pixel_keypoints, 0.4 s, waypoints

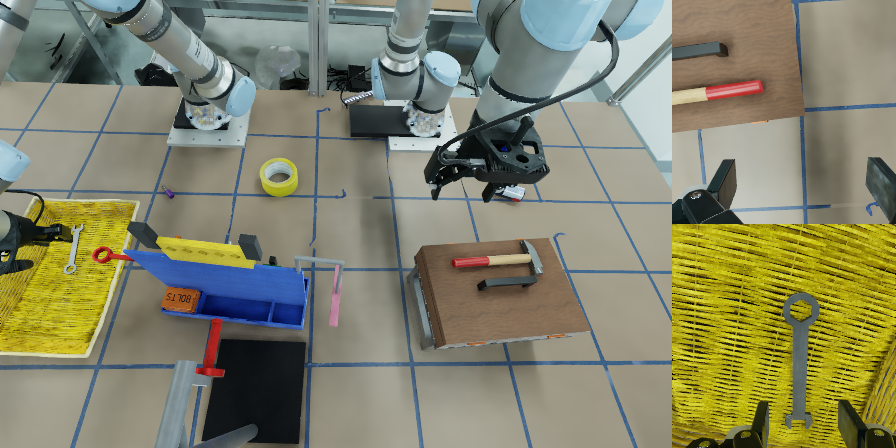R -688 40 777, -12 19 97, -97 17 -15, 51. L 220 -46 563, -4 59 81, -100 -4 -1, 87. Camera 813, 5 -48 -87

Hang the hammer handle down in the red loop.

R182512503238520502209528504 L697444532631506529690507535
